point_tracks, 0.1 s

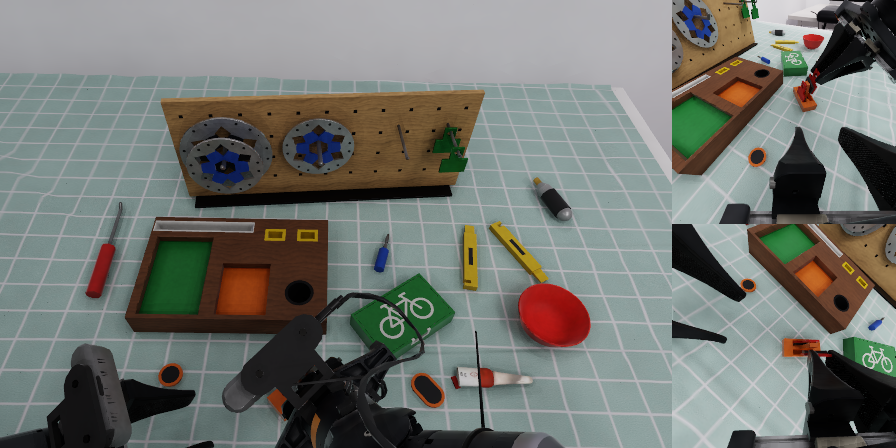R -27 166 487, -30 6 95, 72 -64 26, 16. L -145 198 467, 73 3 69, 48 69 -54, 48. Camera 551, 3 -63 -78
0: (347.3, 426.0, 0.373)
1: (297.2, 398.2, 0.482)
2: (323.0, 372.4, 0.492)
10: (50.5, 463.1, 0.384)
11: (200.4, 457.9, 0.448)
12: (178.8, 394.1, 0.485)

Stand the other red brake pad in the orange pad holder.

0: (346.5, 426.1, 0.375)
1: (302.4, 392.6, 0.486)
2: (316.6, 378.3, 0.492)
10: (50.5, 462.9, 0.384)
11: (200.3, 457.9, 0.448)
12: (178.8, 393.9, 0.485)
